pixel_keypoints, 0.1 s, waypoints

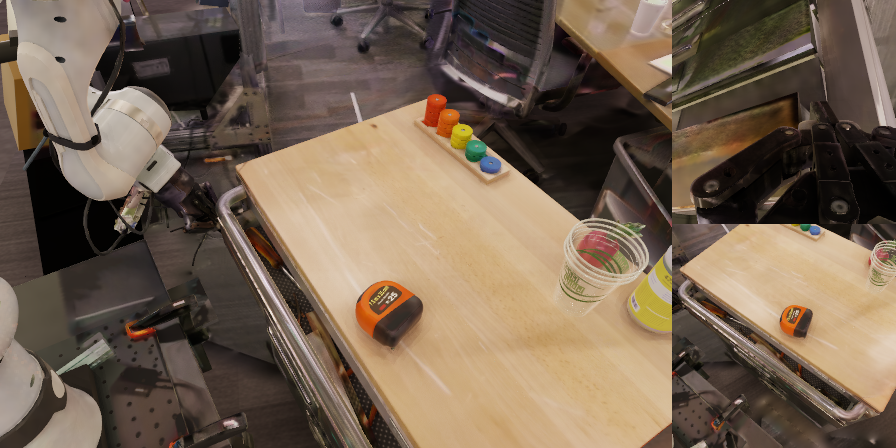R -219 10 949, 57 60 56, 5 -71 70, 0. Camera 595, 0 -67 -74

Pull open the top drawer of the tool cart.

R325480461373543464375531465
